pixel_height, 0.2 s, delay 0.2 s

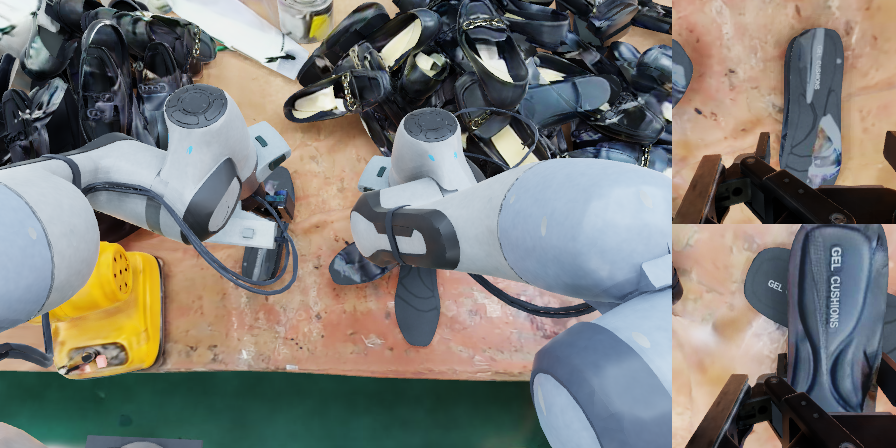R 128 893 353, 3 100 -8, 33 -9 -94, 68. L -141 814 365, 4 100 3, -99 4 11, 87. Camera 952, 0 92 40, 100 0 0

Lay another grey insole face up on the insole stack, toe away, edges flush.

R405243060500500499476 L254220138500500500501
